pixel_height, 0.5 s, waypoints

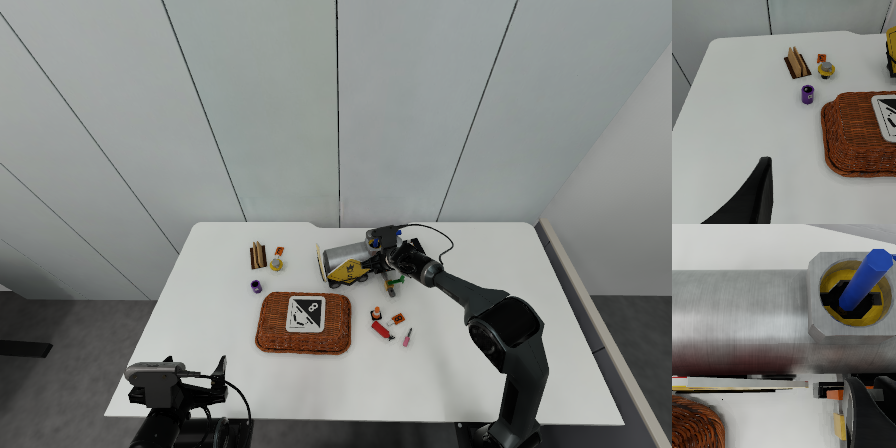R 126 790 511, -13 82 56, 97 -1 24, 9. L -290 643 173, -3 52 86, 100 5 1, 100. Camera 955, -1 77 63, 100 2 0

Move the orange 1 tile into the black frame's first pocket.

R382261150499500500491 L196363311500500500500
